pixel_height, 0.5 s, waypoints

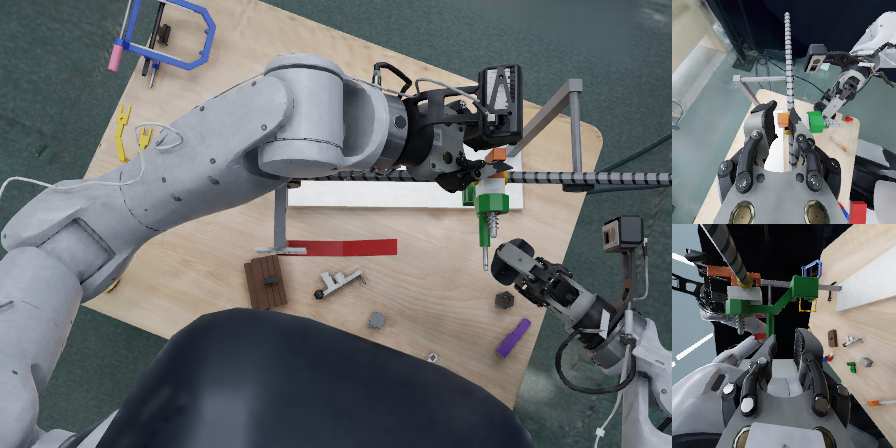R 206 802 93, -76 9 64, 14 99 3, 24. L 180 706 189, 86 50 -1, -1 1 -100, 15. Camera 1092, 0 99 16, 100 0 0

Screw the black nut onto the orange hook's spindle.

R509282193494466420510 L500156386500500500485
